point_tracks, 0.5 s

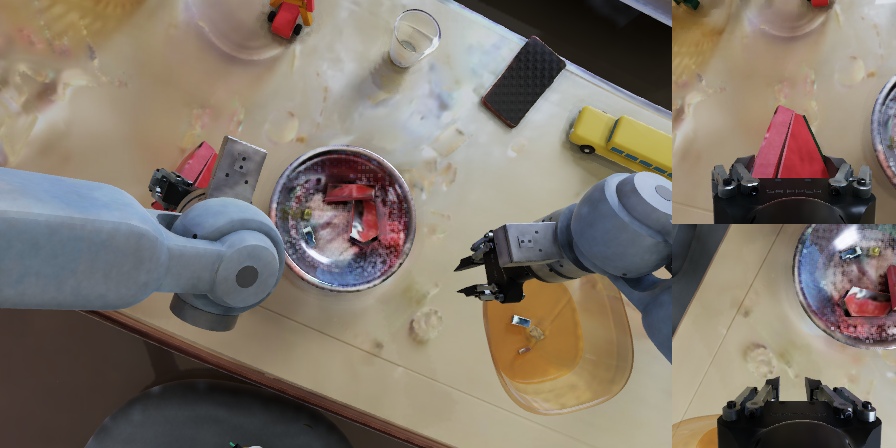R 177 80 790, -33 27 91, -10 -96 25, 28. L -182 -49 734, -30 -25 92, 87 31 38, 77. Camera 862, 19 -17 -97
0: (512.6, 263.2, 0.681)
1: (463.3, 297.2, 0.784)
2: (458.0, 263.9, 0.796)
10: (206.4, 207.0, 0.624)
11: (232.8, 198.4, 0.752)
12: (161.6, 174.0, 0.716)

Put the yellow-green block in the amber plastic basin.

0: (416.8, 200.5, 0.675)
1: (372.4, 240.8, 0.776)
2: (374.2, 207.8, 0.789)
10: (206.5, 207.2, 0.624)
11: (232.3, 198.3, 0.752)
12: (162.5, 174.3, 0.716)
